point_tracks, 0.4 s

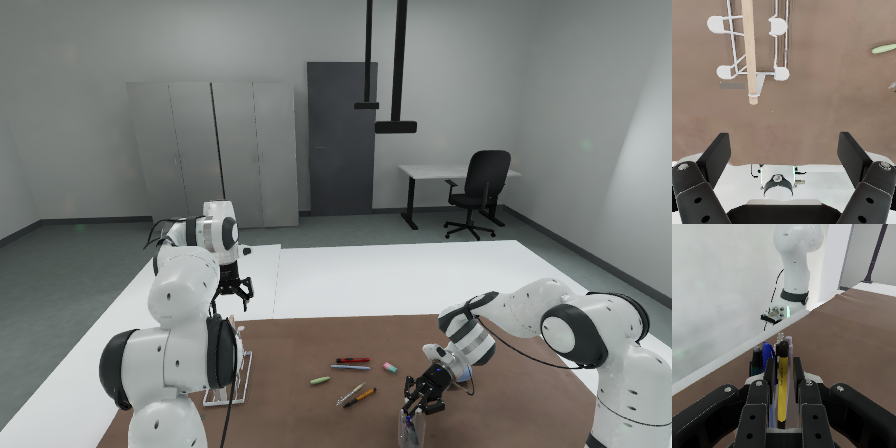R 205 531 991, -73 45 -51, -66 -31 68, 20. L -324 271 1072, 5 97 22, 99 -7 11, 88. Camera 976, 0 -93 -36
0: (433.5, 382.8, 1.052)
1: (414.2, 416.4, 0.977)
2: (402.7, 406.8, 1.005)
10: (225.9, 275.6, 1.046)
11: (248.4, 310.8, 1.078)
12: (212.3, 314.2, 1.067)

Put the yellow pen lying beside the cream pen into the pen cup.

0: (437.8, 370.1, 1.055)
1: (419.3, 404.0, 0.982)
2: (407.7, 395.0, 1.010)
10: (226.0, 275.6, 1.046)
11: (248.4, 310.8, 1.078)
12: (212.3, 314.2, 1.067)
